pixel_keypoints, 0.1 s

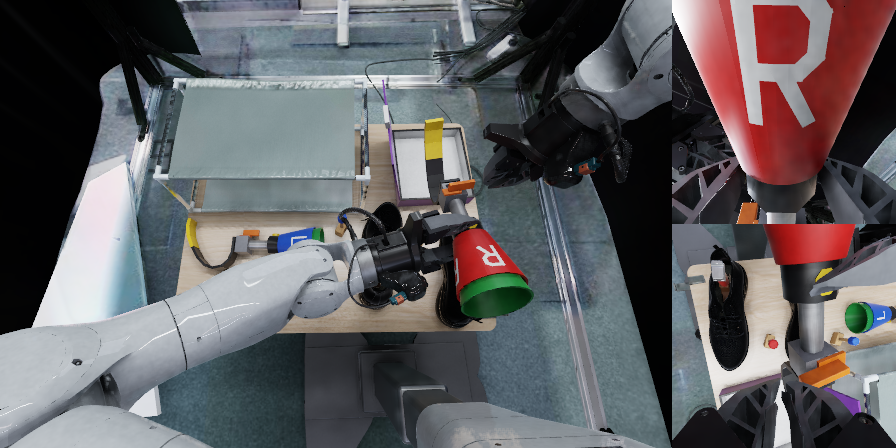R 249 -72 489, -23 42 88, -96 -25 -14, 8. L 207 13 485, 96 -26 7, 13 66 74, 45. Camera 792, 0 -32 -95

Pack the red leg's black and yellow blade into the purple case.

R725362544665445528644428522 L559543500630518467631506535
